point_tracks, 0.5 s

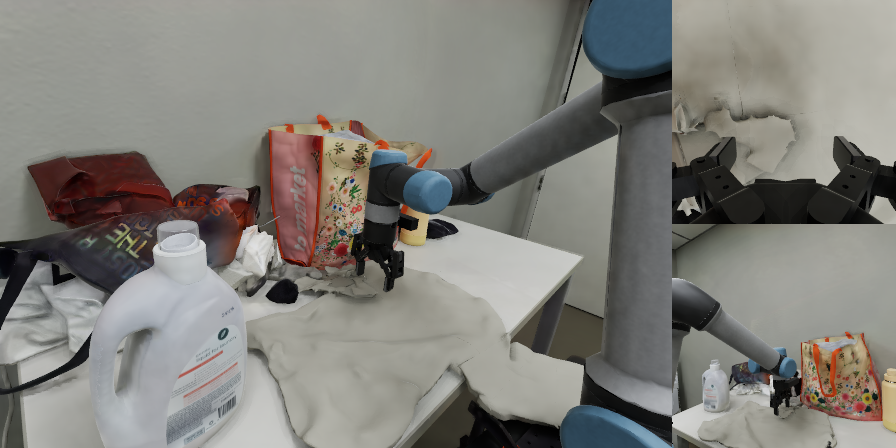R 89 134 797, -8 94 33, 63 30 -71, 85. Camera 446, 8 -94 -32
0: (379.3, 233.1, 0.758)
1: (358.3, 271.4, 0.835)
2: (389.9, 289.8, 0.760)

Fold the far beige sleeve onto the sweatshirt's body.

0: (378.7, 235.0, 0.757)
1: (365.1, 277.6, 0.814)
2: (380.6, 286.8, 0.777)
